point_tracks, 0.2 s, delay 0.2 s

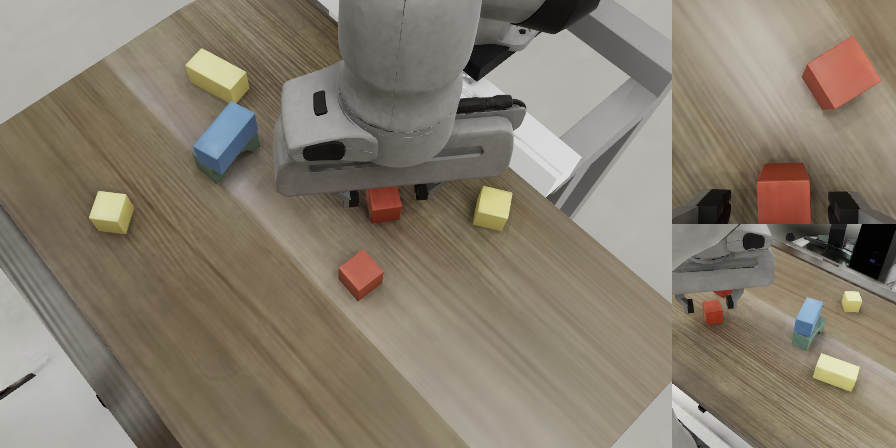R 48 -30 601, 1 46 89, -99 10 -4, 55. Camera 558, -1 -44 -90
0: (396.6, 113.2, 0.494)
1: (427.1, 187.6, 0.602)
2: (347.4, 195.5, 0.599)

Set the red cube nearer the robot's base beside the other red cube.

0: (392.9, 126.7, 0.505)
1: (422.8, 195.6, 0.614)
2: (343.6, 205.0, 0.610)
